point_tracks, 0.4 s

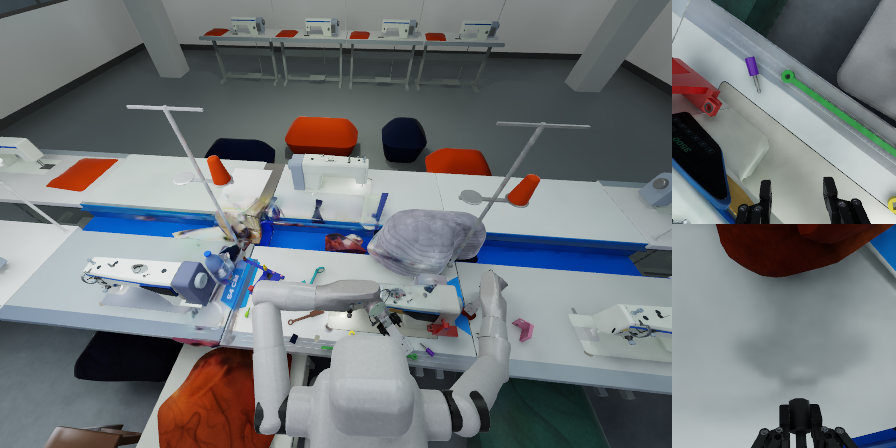R 744 337 1239, 40 34 85, -59 -62 52, 16. L 212 389 947, 42 62 67, -80 60 -5, 43. Camera 1210, -1 -64 -77
0: (490.7, 290.0, 1.137)
1: (491.3, 295.7, 1.230)
2: (484.6, 290.0, 1.249)
10: (383.1, 316.1, 0.867)
11: (386.0, 333.3, 0.945)
12: (399.2, 322.8, 0.948)

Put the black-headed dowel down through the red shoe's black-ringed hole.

0: (497.2, 284.3, 1.092)
1: (496.2, 289.7, 1.188)
2: (491.4, 285.7, 1.201)
10: (383.1, 316.1, 0.867)
11: (386.0, 333.3, 0.945)
12: (399.3, 322.7, 0.948)
